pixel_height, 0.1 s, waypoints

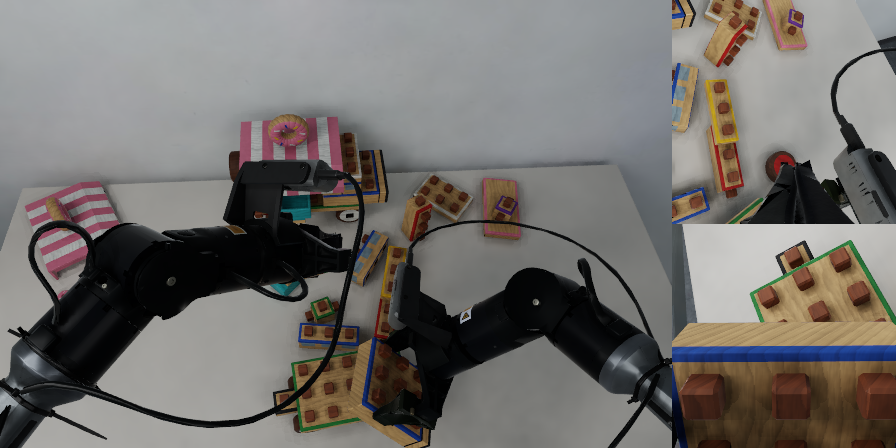R 66 627 176, -62 78 -11, 19 29 94, 95. L -5 477 277, 62 64 46, 78 -48 -40, 0. Camera 800, 0 84 54, 100 0 0

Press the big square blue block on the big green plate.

R396364166496528516459 L342282296470488491500
